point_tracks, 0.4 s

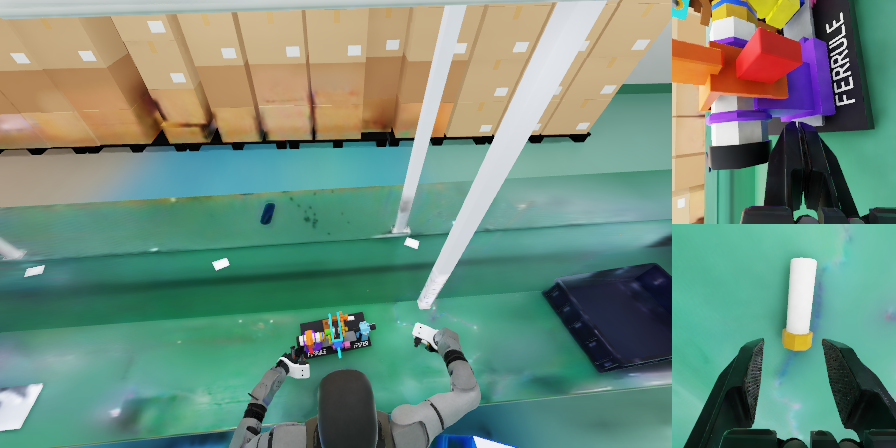R 355 452 1039, -5 46 89, 46 -78 42, 40. L -125 474 1034, 47 -23 85, 3 97 24, 0. Camera 1129, -1 -66 -75
0: (441.4, 340.3, 0.933)
1: (426.7, 350.4, 1.026)
2: (431.6, 335.2, 1.052)
10: (282.9, 370.6, 0.932)
11: (303.3, 351.3, 1.037)
12: (303.0, 346.7, 1.032)

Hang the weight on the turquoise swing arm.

0: (446.2, 341.2, 0.926)
1: (430.6, 350.7, 1.021)
2: (436.2, 335.7, 1.046)
